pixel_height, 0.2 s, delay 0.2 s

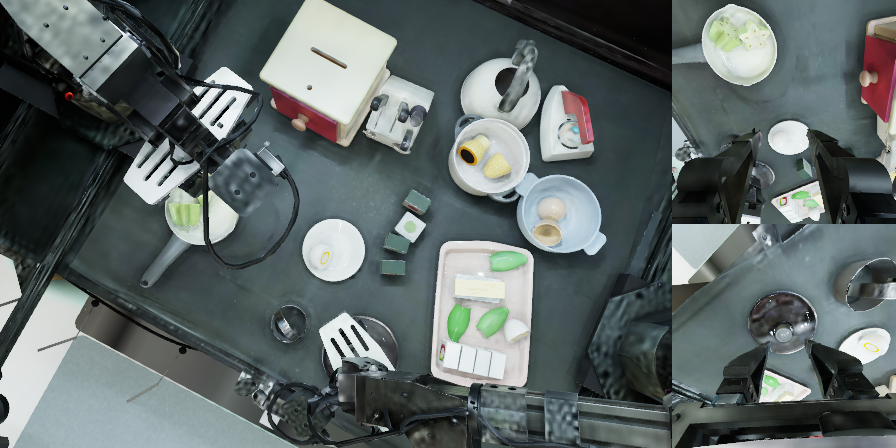R 43 663 -116, 0 100 0, -54 0 84, 51. L -134 520 132, 14 98 -11, 64 0 77, 40. Camera 717, 0 99 12, 100 0 0

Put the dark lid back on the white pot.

R364353033500500500500 L224165198500500500499
